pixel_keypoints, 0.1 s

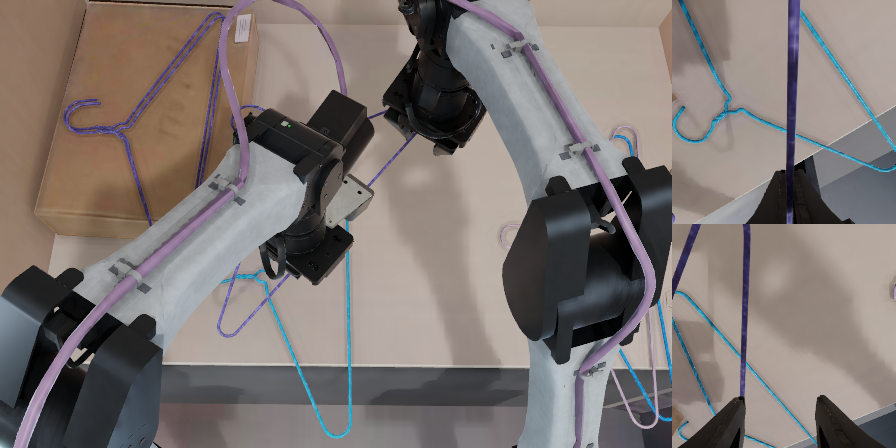R 107 -101 754, -1 37 93, 84 51 -19, 35. L -41 42 735, -2 40 92, 77 59 -24, 3. Camera 836, 0 -38 -93

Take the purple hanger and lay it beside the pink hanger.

R579299513548366512588406507 L463488500472557501460543500
